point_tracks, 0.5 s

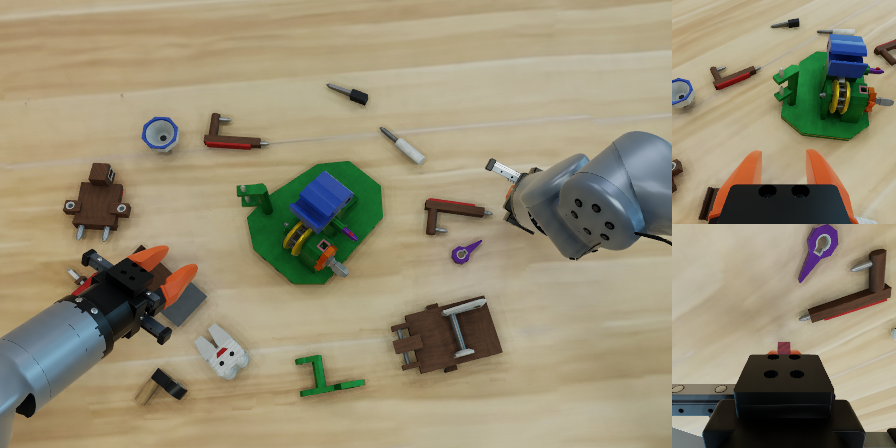R 233 -31 755, 11 -6 99, -88 -47 7, 11. L -173 41 636, 42 -41 81, 84 52 -17, 31. Camera 756, 0 -30 -95
0: (541.0, 201.9, 0.636)
1: (530.2, 205.3, 0.754)
2: (508.1, 193.9, 0.756)
10: (90.6, 322.9, 0.539)
11: (194.0, 275.2, 0.632)
12: (156.3, 249.7, 0.641)

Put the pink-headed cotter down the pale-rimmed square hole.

0: (543.1, 203.9, 0.615)
1: (517.1, 202.0, 0.735)
2: (505.2, 191.5, 0.734)
10: (90.6, 323.0, 0.539)
11: (194.2, 275.4, 0.632)
12: (156.0, 249.6, 0.641)
